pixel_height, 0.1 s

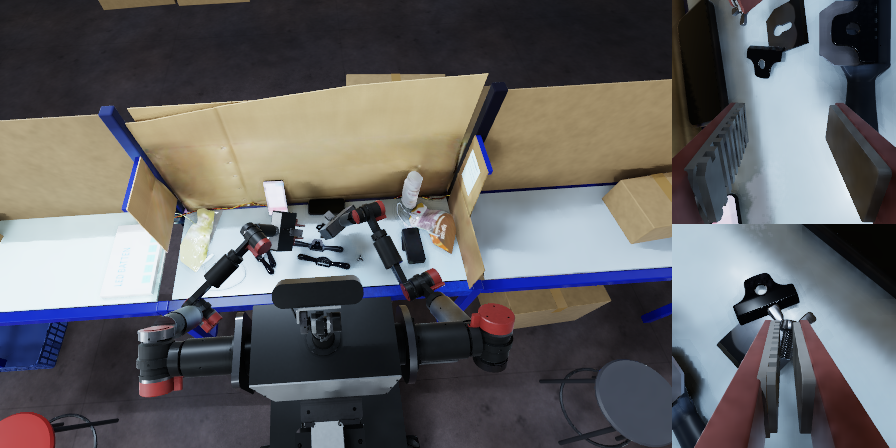R -55 1275 732, -35 86 37, 72 -1 70, 6. L -164 1247 694, 46 79 41, -14 52 -84, 38. Camera 1321, -2 86 50, 100 2 0

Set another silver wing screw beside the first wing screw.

R337231054500501501494 L301232073500500500499
